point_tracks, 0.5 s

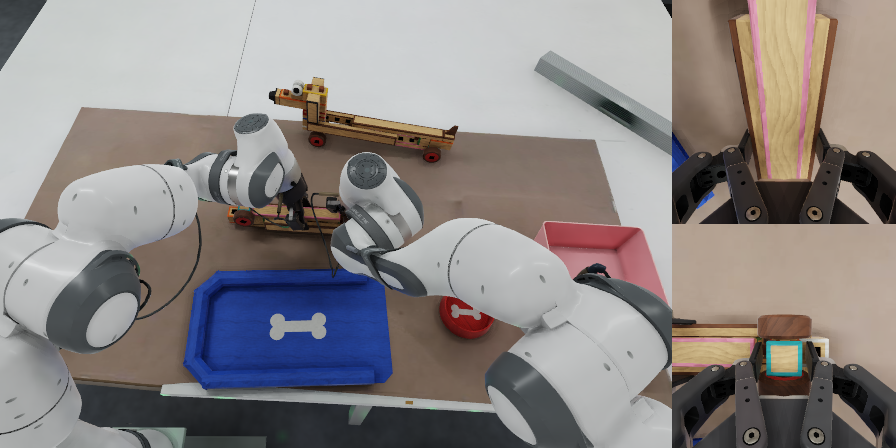R 44 -29 1066, -3 17 98, 100 7 2, 48. L -78 -18 1096, 24 51 82, 6 -86 51, 64. Camera 975, 2 -51 -86
0: (357.4, 201.5, 0.948)
1: (340.1, 211.3, 1.065)
2: (367.0, 213.1, 1.067)
10: (290.2, 189.9, 0.997)
11: (307.3, 203.3, 1.117)
12: (304.2, 230.9, 1.074)

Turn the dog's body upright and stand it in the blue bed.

0: (372.2, 196.2, 0.885)
1: (335.9, 205.0, 0.992)
2: (379.4, 212.1, 1.010)
10: (290.3, 190.0, 0.997)
11: (306.6, 209.7, 1.107)
12: (305.0, 224.1, 1.084)
